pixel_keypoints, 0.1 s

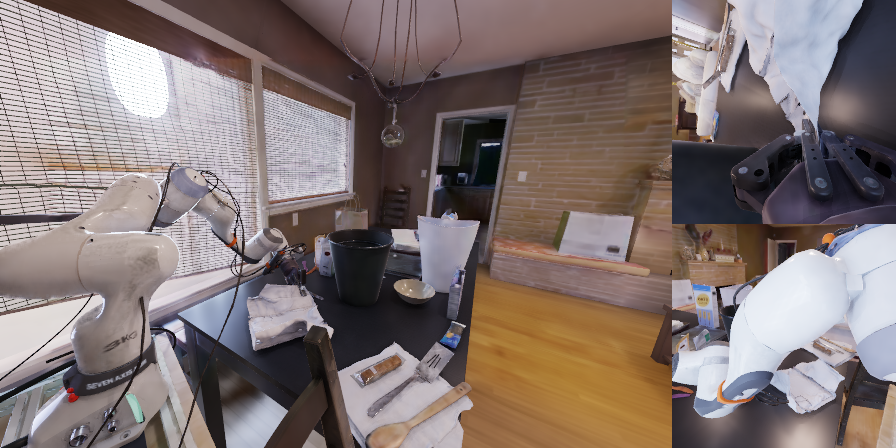R -137 291 971, 51 70 -50, -61 70 37, 7. Camera 544, 1 -97 -23

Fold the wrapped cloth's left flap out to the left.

R459570491471603487470605482
